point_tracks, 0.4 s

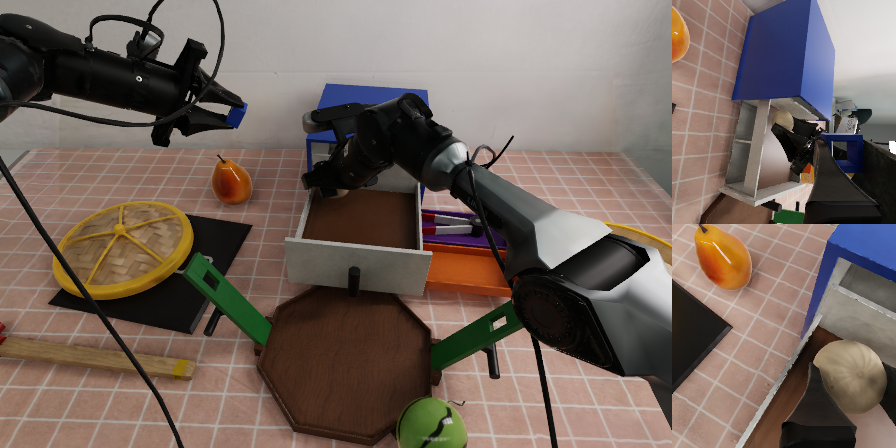R -1 -66 664, -28 21 94, 90 -27 33, 42. L -147 -155 546, 72 5 69, 54 -66 -52, 28. Camera 510, 1 -74 -67
0: (359.8, 157.6, 0.552)
1: (318.4, 188.8, 0.654)
2: (352.3, 179.9, 0.674)
10: (134.2, 84.6, 0.464)
11: (235.6, 95.8, 0.534)
12: (221.6, 124.1, 0.559)

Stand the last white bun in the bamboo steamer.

0: (365.5, 135.2, 0.519)
1: (322.1, 171.4, 0.622)
2: (354.8, 163.3, 0.641)
10: (134.2, 84.6, 0.464)
11: (234.8, 97.5, 0.535)
12: (222.4, 122.6, 0.557)
